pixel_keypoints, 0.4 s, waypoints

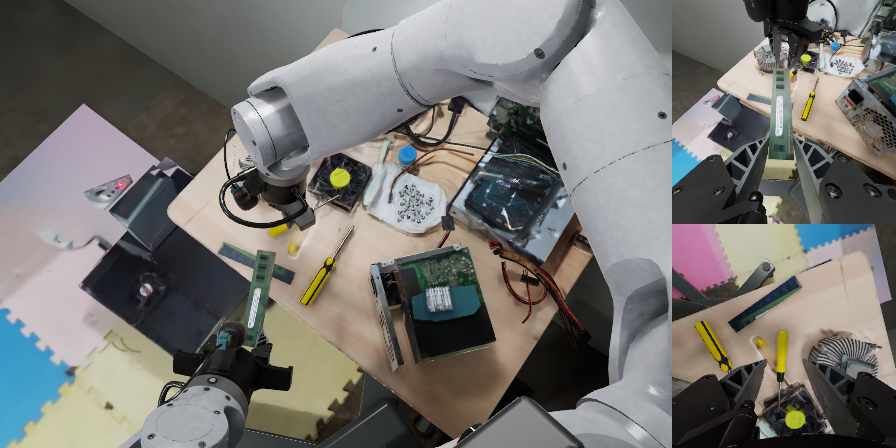R -81 -21 897, -8 38 92, -53 -80 28, 41. L -114 152 776, 9 -31 95, 99 13 -5, 26. Camera 900, 0 -35 -94

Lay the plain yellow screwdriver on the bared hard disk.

R449434514460510512439462513 L391746500422671501408667499
